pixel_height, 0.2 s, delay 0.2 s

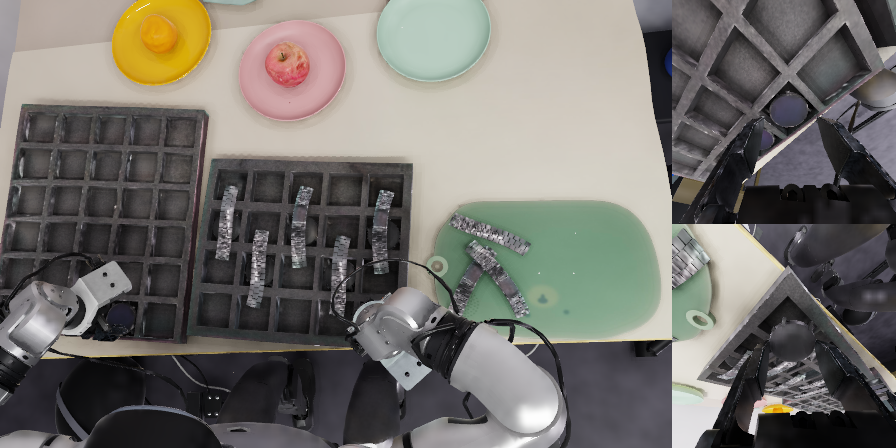R -73 800 43, -13 98 13, -76 -2 -65, 48. L -486 810 52, 1 100 -1, 66 -1 -75, 58. Camera 867, -15 96 22, 99 16 0

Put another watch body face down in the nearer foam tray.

R375320064500500499489 L110318054500500501501
